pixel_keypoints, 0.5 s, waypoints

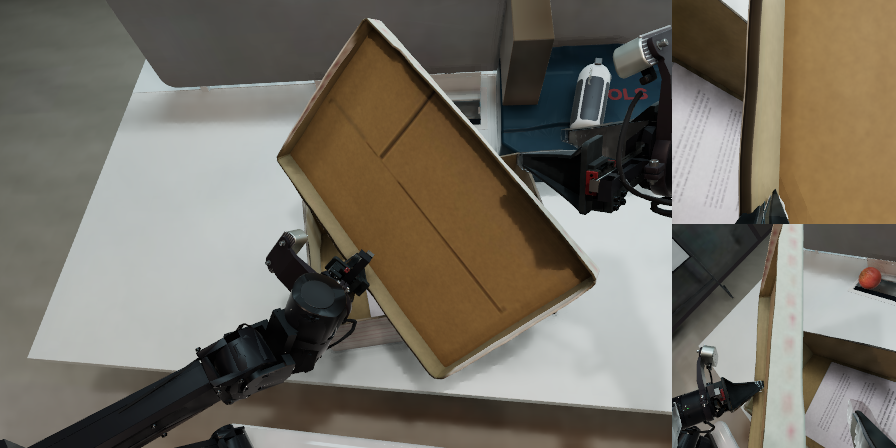R 213 -72 480, -65 -20 73, 75 -35 56, 88. L 29 53 715, 40 -49 77, 49 -60 -63, 3. Camera 879, -19 -48 -86

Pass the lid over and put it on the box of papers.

R851394498676409491730363498 L508667492542566484537576482
